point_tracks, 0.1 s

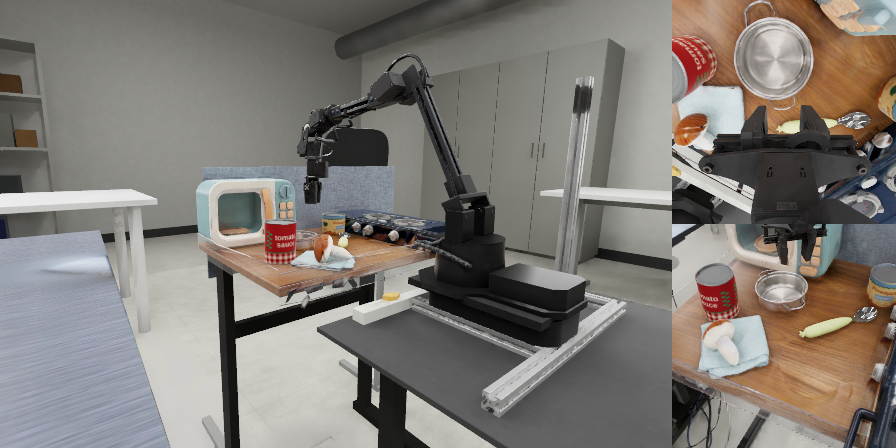R -56 -58 863, 0 99 16, 19 -15 97, 33. Camera 208, 1 -99 -17
0: (312.0, 148.2, 0.844)
1: (309.5, 200.5, 0.837)
2: (315.2, 198.5, 0.888)

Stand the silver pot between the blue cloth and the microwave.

0: (317.5, 144.5, 0.832)
1: (314.3, 197.7, 0.826)
2: (319.9, 195.5, 0.879)
